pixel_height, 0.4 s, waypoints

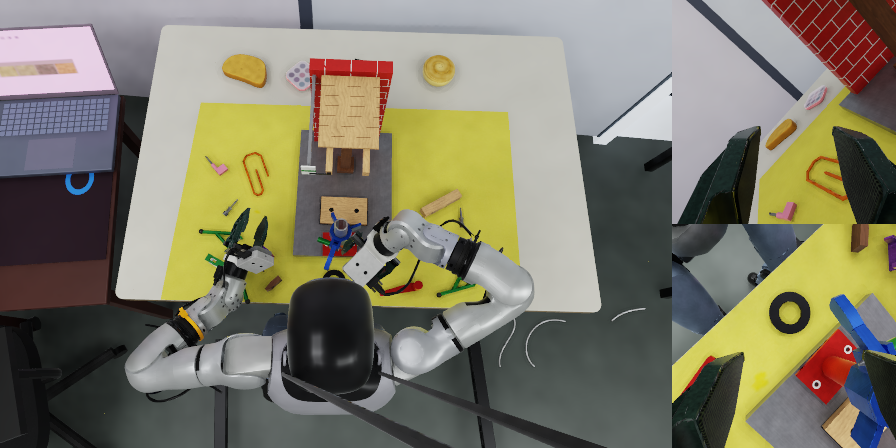R 52 874 186, -44 88 -18, -70 -21 68, 66. L -157 877 286, 31 -9 95, 66 73 -15, 41. Camera 1024, 1 96 30, 100 -1 0

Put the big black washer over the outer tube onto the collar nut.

R363266129491530521501 L247208126478474477501
